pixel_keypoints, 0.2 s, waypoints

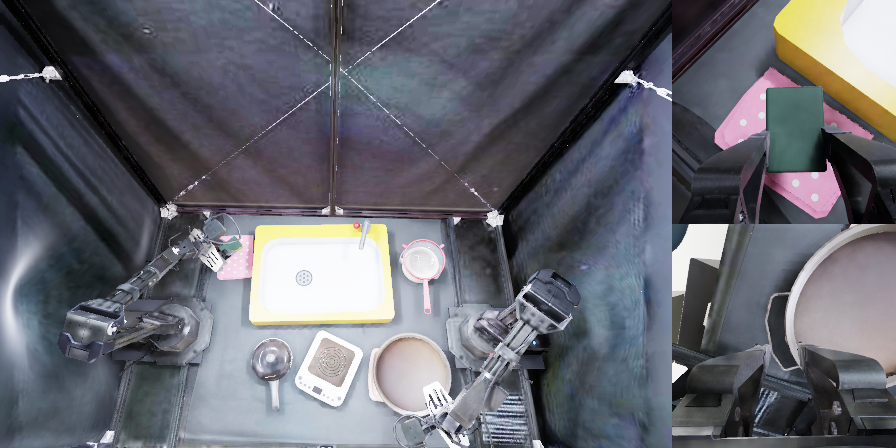R 266 496 1004, -1 43 90, -39 -83 40, 23. L -347 78 1246, 46 -7 89, 67 68 -30, 34. Camera 1241, 2 -44 -90

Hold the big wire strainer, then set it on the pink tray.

R614784500604793502598772499 L367549521397546523392539516
